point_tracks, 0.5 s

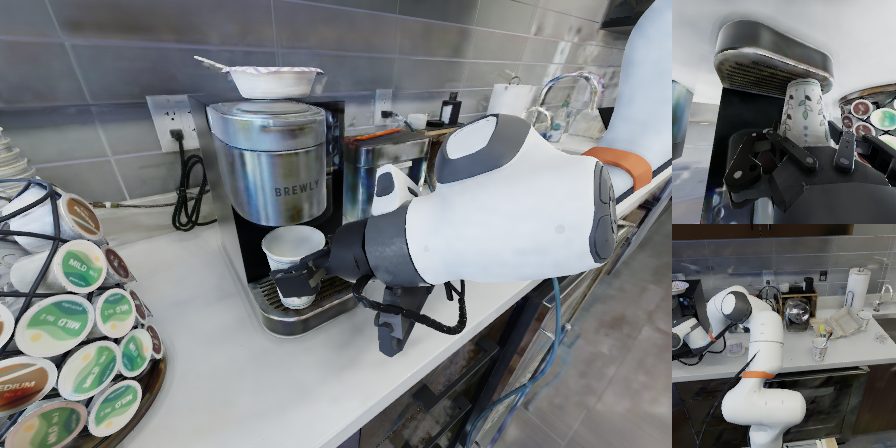R -64 58 412, -72 19 67, -56 41 -72, 83. Camera 370, 1 -87 -50
0: (353.9, 252.4, 0.332)
1: (315.4, 245.9, 0.449)
2: (270.2, 280.3, 0.376)

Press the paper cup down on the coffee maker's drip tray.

0: (352.8, 250.9, 0.331)
1: (315.6, 243.9, 0.451)
2: (267.6, 280.1, 0.373)
